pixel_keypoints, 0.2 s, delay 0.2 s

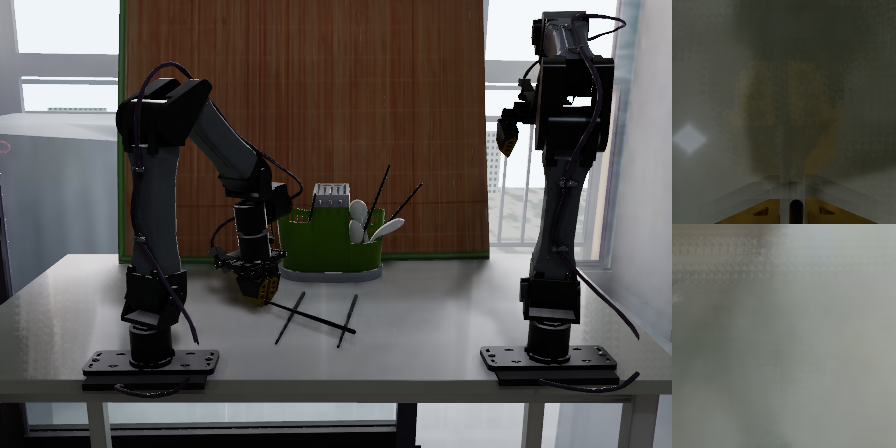R 372 -136 1234, -3 75 66, 100 1 2, 93. L -142 145 1254, 9 96 25, 62 -25 74, 5. Camera 483, 0 -97 -26

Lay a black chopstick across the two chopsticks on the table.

R713307500 L417527495426617488419622491
